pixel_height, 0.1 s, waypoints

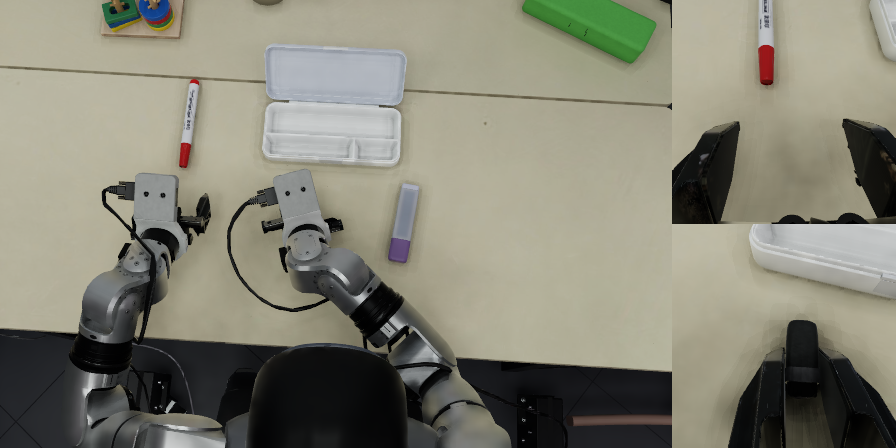R -59 923 282, -19 64 74, 97 -1 26, 17. L -211 877 269, 7 63 77, 100 -1 -9, 60. Camera 933, 0 97 26, 100 0 0

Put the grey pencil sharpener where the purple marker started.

R295197015498500499483 L175196059500497501501
